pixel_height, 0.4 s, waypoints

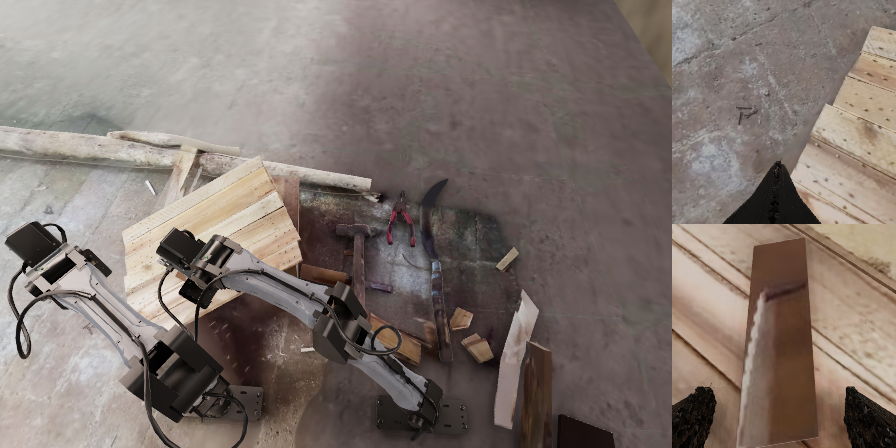R -281 829 389, -32 91 28, 45 -12 89, 72. L -507 747 349, -42 85 33, 62 0 78, 0. Camera 977, 2 83 55, 100 -2 0

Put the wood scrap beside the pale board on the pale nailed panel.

R214276192501500501501 L083282231500500500500
